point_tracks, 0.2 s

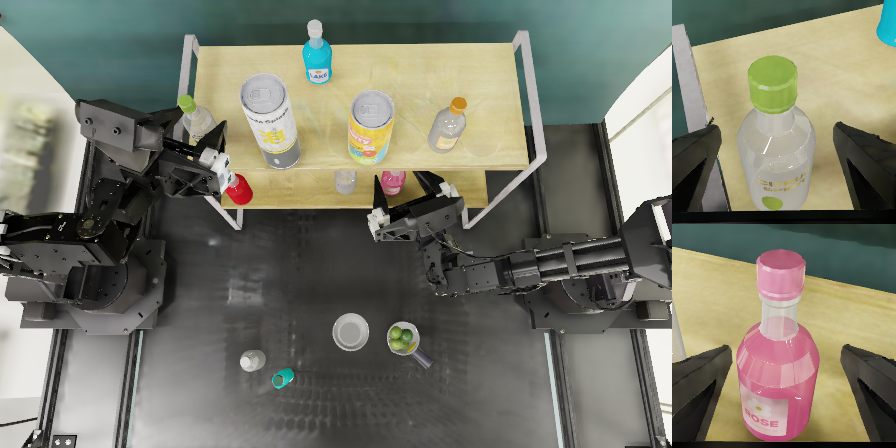R 105 -85 731, -33 -85 40, 94 -35 5, 60. L -183 -140 560, 31 -77 56, 95 31 -10, 59. Camera 894, -2 -27 -96
0: (424.9, 234.9, 0.682)
1: (374.7, 183.5, 0.729)
2: (417.5, 167.9, 0.733)
10: (149.2, 183.6, 0.492)
11: (226.8, 128.1, 0.555)
12: (172.8, 111.4, 0.564)

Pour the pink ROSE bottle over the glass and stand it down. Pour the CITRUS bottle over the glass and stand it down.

0: (423.1, 234.6, 0.681)
1: (372.2, 183.2, 0.726)
2: (415.6, 167.4, 0.731)
10: (150.6, 185.5, 0.497)
11: (227.4, 130.9, 0.561)
12: (173.5, 113.9, 0.568)
